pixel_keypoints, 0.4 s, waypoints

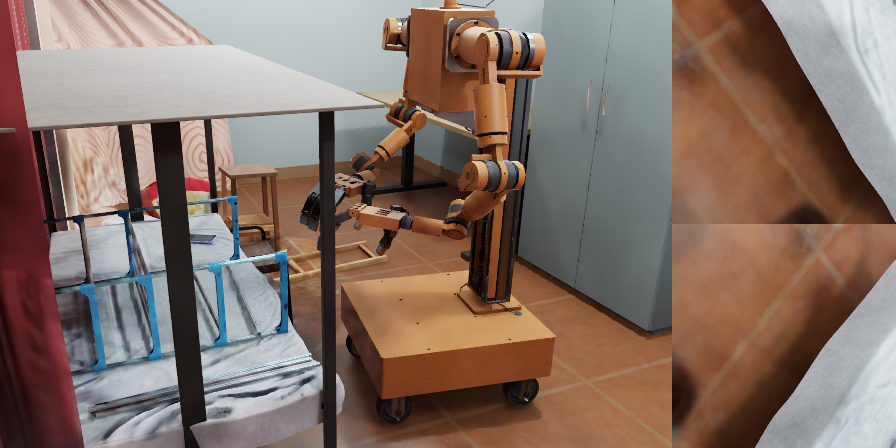R 29 2 2273, 1 94 34, 99 -6 15, 114, tips -129 -30 147, -226 -162 111, -204 -195 107, -175 -220 96. L 97 84 2050, 1 94 34, -87 18 -47, 121, tips -131 38 143, -217 178 106, -192 209 104, -162 233 93. Base. Camera 964, 0 -94 -34

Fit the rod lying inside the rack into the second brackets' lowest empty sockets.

R508452500t500500500m500500500r500500500 Lt500500500i501499501m500500500r501499501 B517490498
